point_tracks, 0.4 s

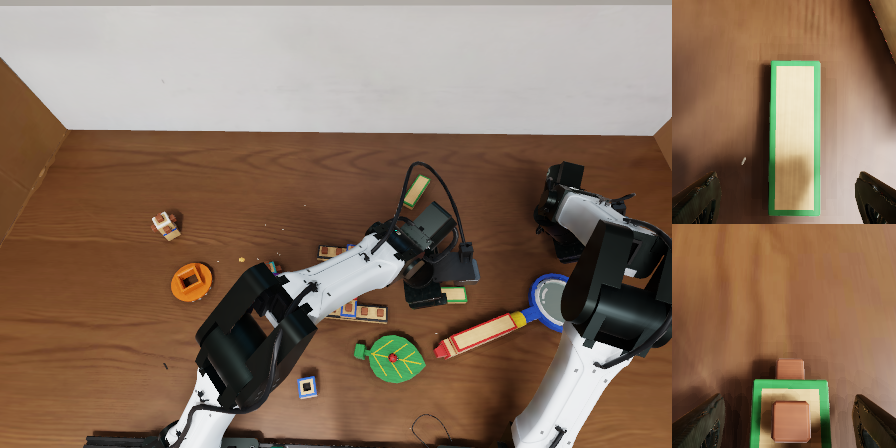R 541 49 798, 72 37 58, -7 88 -47, 59. L 197 125 728, 52 41 75, 2 87 -49, 63. Camera 754, -2 -49 -87
0: (563.7, 226.4, 0.728)
1: (578.9, 230.5, 0.817)
2: (587.8, 263.4, 0.779)
10: (413.0, 266.8, 0.638)
11: (437.7, 306.8, 0.708)
12: (431.6, 267.1, 0.749)

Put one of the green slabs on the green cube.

0: (563.0, 227.4, 0.729)
1: (577.8, 231.6, 0.818)
2: (587.0, 264.1, 0.781)
10: (412.8, 266.9, 0.639)
11: (437.6, 307.1, 0.708)
12: (431.4, 266.9, 0.749)
